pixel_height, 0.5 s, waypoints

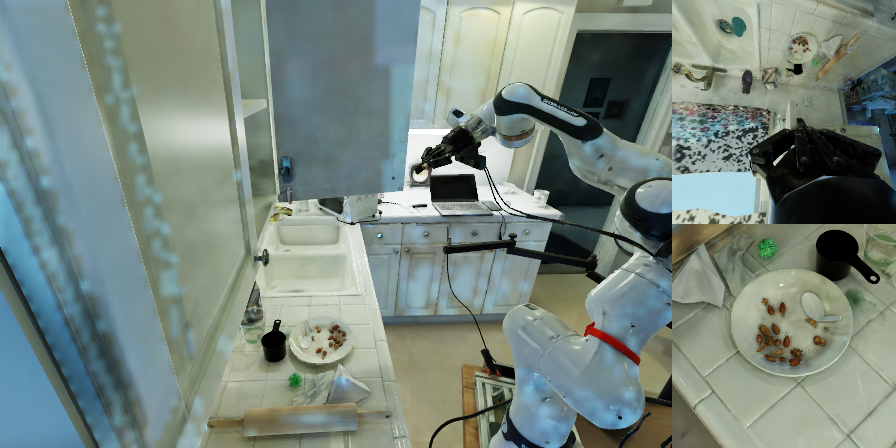R 249 249 955, -81 55 -20, 25 1 -97, 0. Camera 792, 0 41 91, 100 0 0

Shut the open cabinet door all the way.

R403158565499482498500
